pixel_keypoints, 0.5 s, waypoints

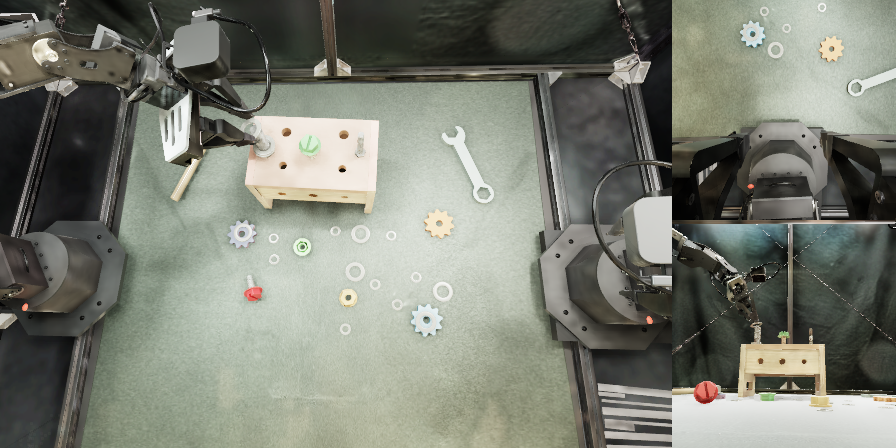R 308 41 374, -16 24 96, 2 -97 24, 58. L -125 -137 491, 66 11 75, -12 -96 24, 30. Camera 645, -5 -25 -97

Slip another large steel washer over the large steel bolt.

R897526500793613500780505500 L327306510412336506415374511
